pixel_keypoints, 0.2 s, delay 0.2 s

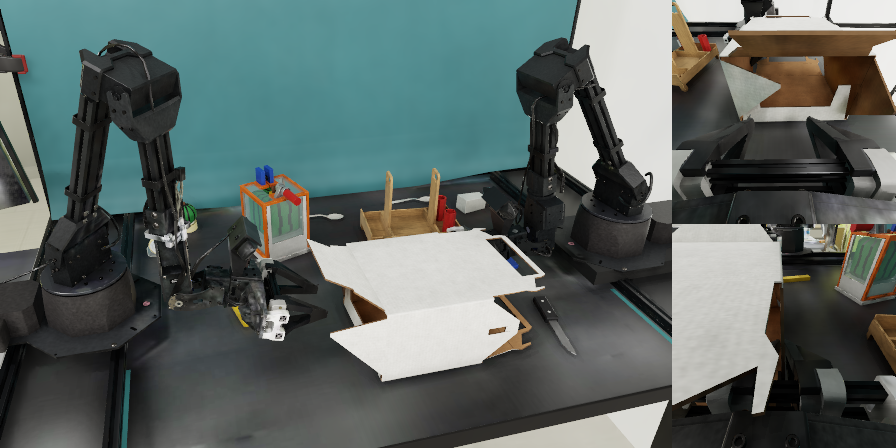R 168 79 1035, -96 24 -13, -23 -48 85, 2. L -32 117 906, 94 9 33, 25 47 -85, 60. Camera 627, 0 -87 -49

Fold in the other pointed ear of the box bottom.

R656542501596573504592565499 L377626463464661460453609468
